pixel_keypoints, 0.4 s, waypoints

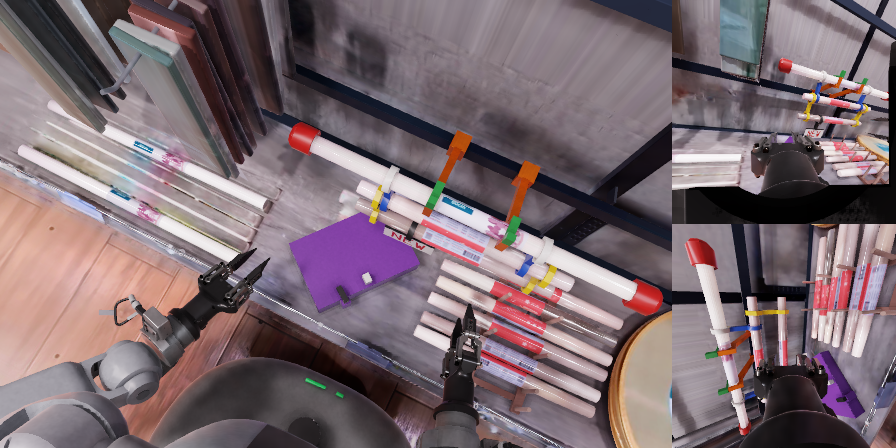R 228 166 1011, 20 -75 62, -17 60 78, 52. L -145 63 1065, 64 -61 46, 76 50 -41, 34. Camera 1291, 0 -29 -96

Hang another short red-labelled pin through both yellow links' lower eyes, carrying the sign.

R624734496636625494621655499 L376614500434562499412538501
